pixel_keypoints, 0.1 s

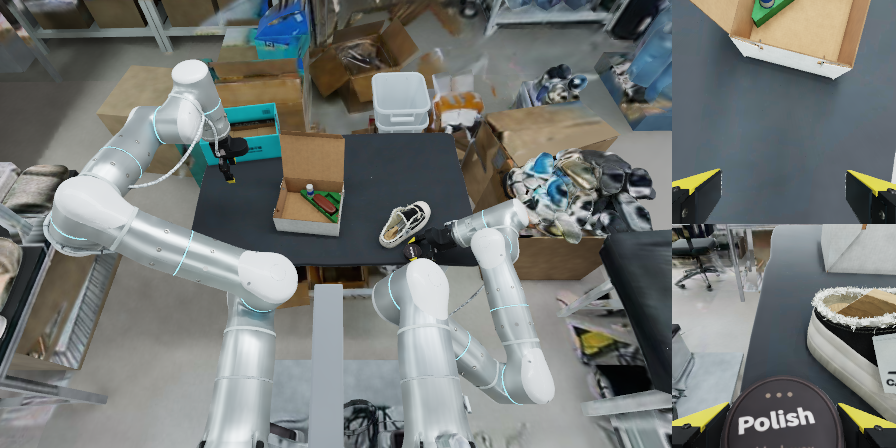R 304 110 1396, -73 36 58, 1 -85 53, 70. L -387 -193 1306, 2 53 85, 12 84 -53, 85. Camera 1266, -2 -53 -85

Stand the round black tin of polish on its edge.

R603526497577549505576533489 L387388500396441498397405502
